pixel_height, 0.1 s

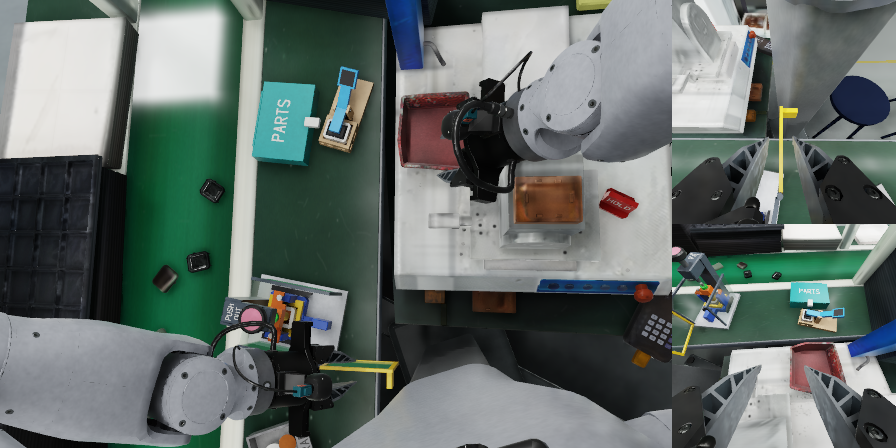R 1 674 182, -57 82 7, 12 0 99, 49. L -142 740 -104, 57 82 0, -1 0 -100, 27. Camera 829, -21 97 14, 98 21 0

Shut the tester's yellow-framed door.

R445155155500500500501 L352371083500500500491
